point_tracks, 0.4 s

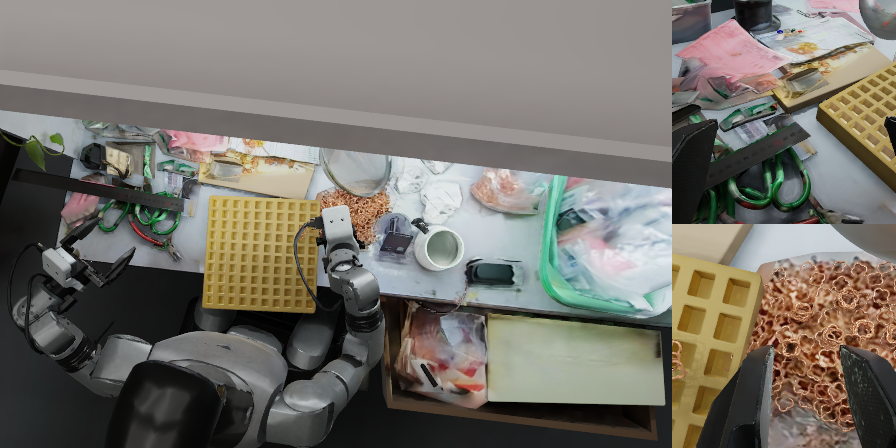R 1 -2 944, -11 -54 83, 98 -18 1, 32. L -405 24 839, 62 -72 32, 77 63 -8, 82. Camera 1011, 0 -7 -100
0: (343.8, 258.6, 0.844)
1: (324.3, 225.6, 0.944)
2: (349.1, 220.9, 0.945)
10: (59.5, 287.1, 0.800)
11: (133.7, 254.7, 0.834)
12: (92.7, 219.3, 0.843)

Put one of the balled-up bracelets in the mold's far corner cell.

0: (338.3, 256.5, 0.852)
1: (323.4, 223.0, 0.952)
2: (343.1, 220.1, 0.953)
